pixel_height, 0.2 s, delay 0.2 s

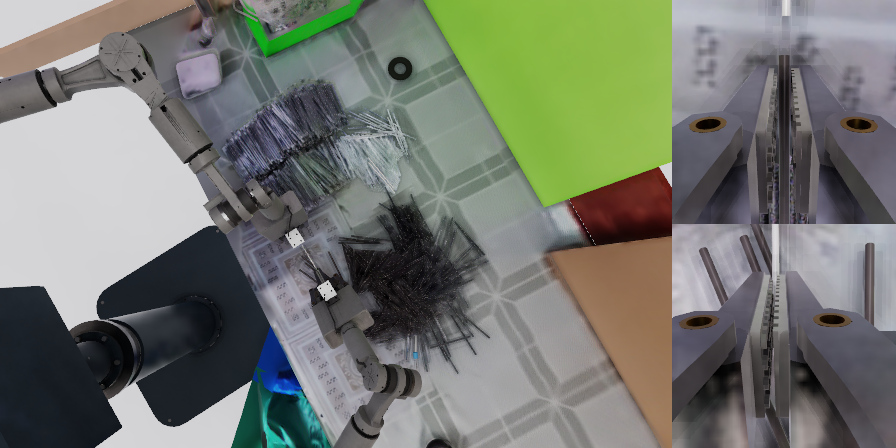R -40 1017 -17, -31 81 49, 85 0 52, 1. L -102 1031 84, 8 99 -12, -84 0 -54, 5. Camera 1049, -1 99 10, 100 1 0

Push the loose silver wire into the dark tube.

R320276031501500500499 L295233019500500500495
